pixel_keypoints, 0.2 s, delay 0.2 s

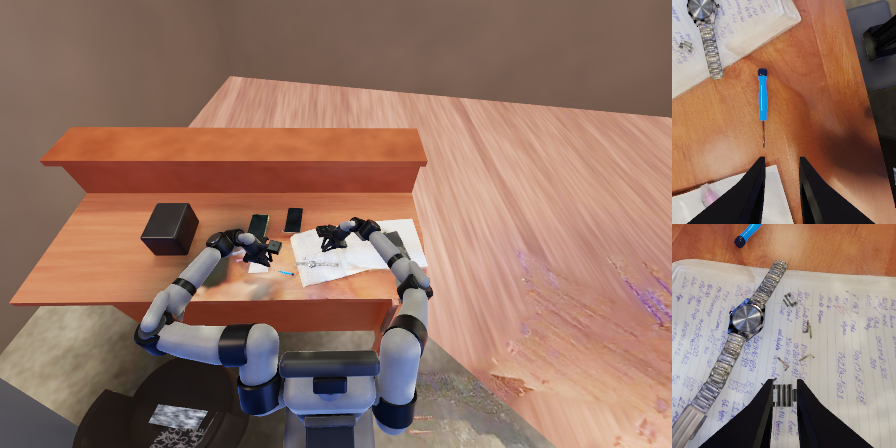R -49 102 1182, -65 62 44, -35 -75 55, 15. L -252 144 1078, 39 64 66, -24 76 -61, 21. Camera 1042, 2 -62 -79

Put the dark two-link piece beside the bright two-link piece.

R519506496500534503498528498 L415529500430566497436549503
